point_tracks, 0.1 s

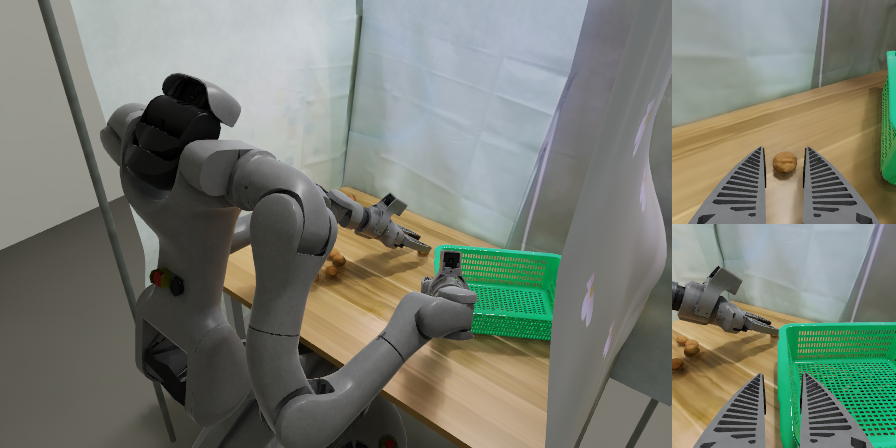R 248 139 1254, 11 -4 99, 99 8 -11, 49. L 247 55 1521, 75 29 60, 41 52 -75, 51. Camera 951, 0 -83 -56
0: (444.6, 290.8, 1.135)
1: (425.4, 280.9, 1.258)
2: (454.7, 283.7, 1.251)
10: (393.0, 231.6, 1.449)
11: (427.9, 249.9, 1.494)
12: (414.7, 236.5, 1.548)

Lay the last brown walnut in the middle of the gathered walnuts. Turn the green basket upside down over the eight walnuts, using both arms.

0: (444.2, 292.6, 1.145)
1: (425.2, 282.7, 1.268)
2: (454.5, 285.4, 1.260)
10: (394.5, 234.0, 1.456)
11: (429.1, 252.1, 1.502)
12: (416.0, 238.7, 1.555)
